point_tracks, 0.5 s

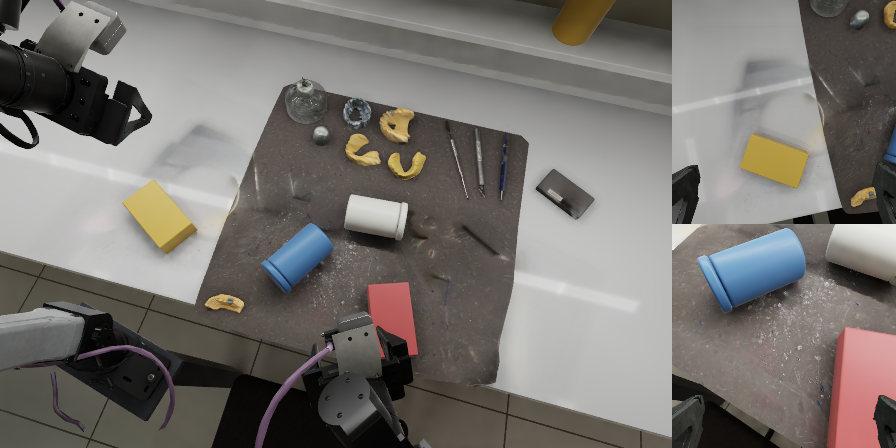R 18 171 624, -19 -44 88, 96 -25 8, 88. L -278 -150 541, 21 -9 97, 89 42 -15, 90. Camera 761, 0 -36 -93
0: (370.4, 413.0, 0.519)
1: (311.8, 354.3, 0.619)
2: (385.0, 333.6, 0.628)
10: (22.8, 79.7, 0.424)
11: (147.4, 119.4, 0.532)
12: (75.1, 85.7, 0.549)

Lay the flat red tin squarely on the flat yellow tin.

0: (408.1, 445.2, 0.526)
1: (351.4, 373.8, 0.629)
2: (426.6, 364.1, 0.633)
10: (22.8, 79.7, 0.424)
11: (147.4, 119.5, 0.532)
12: (75.1, 85.8, 0.549)
